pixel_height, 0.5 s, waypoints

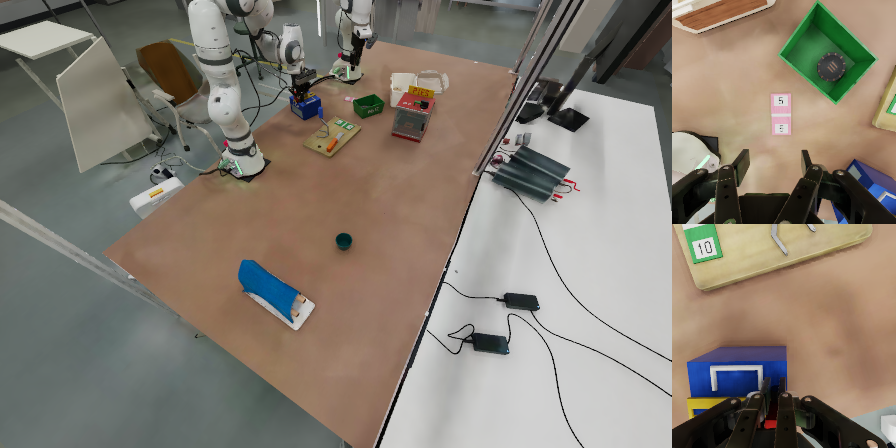R -205 779 1410, 0 100 0, -77 0 -64, 14. L 96 692 1596, -9 99 5, -38 1 -92, 63. Camera 891, -1 81 58, 100 2 0

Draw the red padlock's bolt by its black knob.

R301100112500500500487 L354080123499498501503
